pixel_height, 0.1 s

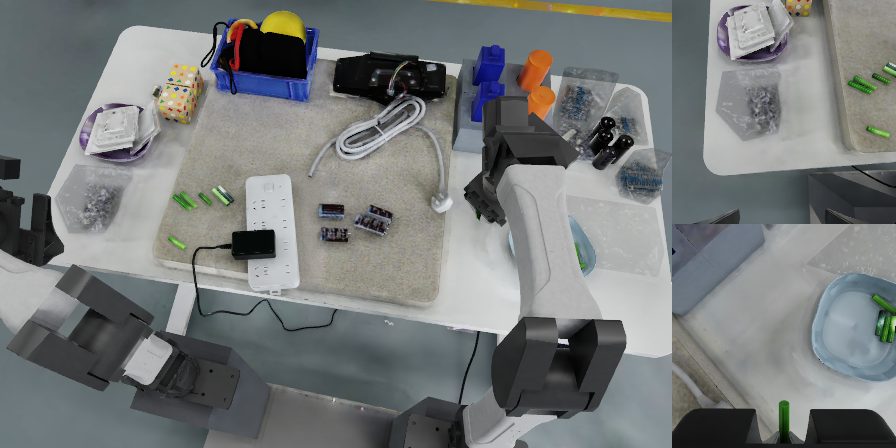R 242 749 364, 28 92 26, 63 3 -78, 6. L -456 700 290, 14 83 55, 97 -1 -23, 73. Camera 873, 0 91 42, 100 0 0

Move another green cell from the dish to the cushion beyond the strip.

R460201136506478499494 L035245173500500500500
